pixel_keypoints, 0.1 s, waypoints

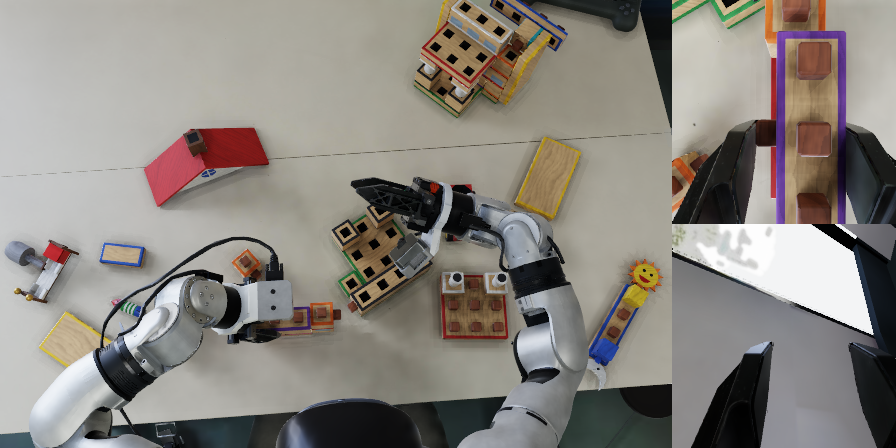R 33 -43 768, -95 -24 -19, 13 24 -96, 44. L -85 129 875, 51 24 83, 5 95 -30, 42. Camera 950, 0 -31 -95

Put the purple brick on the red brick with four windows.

R617485500522441503531455497 L381613501439656503438604498
